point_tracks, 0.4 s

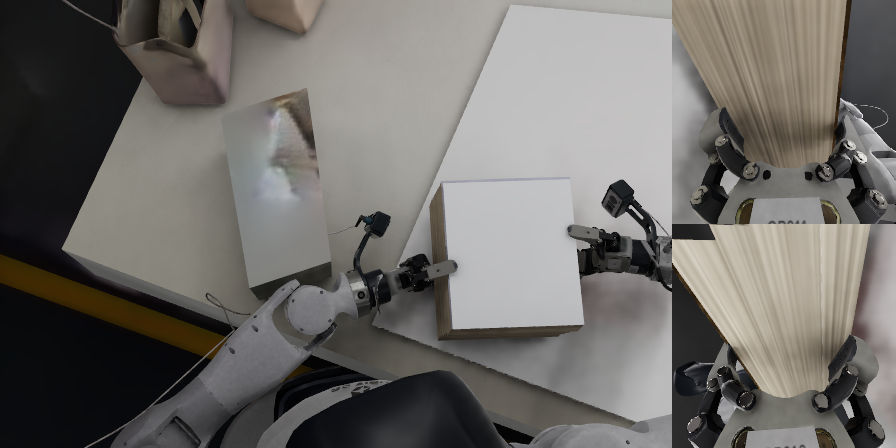R 374 39 1154, -97 -12 20, 13 44 89, 126. L 185 68 1140, 94 -29 15, 13 -10 -99, 126. Camera 1247, 0 -25 -97
0: (633.0, 256.4, 1.129)
1: (564.9, 228.3, 1.089)
2: (551.3, 264.1, 1.218)
10: (379.9, 286.8, 1.122)
11: (460.6, 263.0, 1.068)
12: (435.1, 266.2, 1.212)

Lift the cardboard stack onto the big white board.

0: (624.2, 254.0, 1.140)
1: (557.8, 228.1, 1.094)
2: (542.9, 263.0, 1.225)
10: (391.4, 289.5, 1.116)
11: (471.9, 268.6, 1.052)
12: (450.9, 268.4, 1.198)
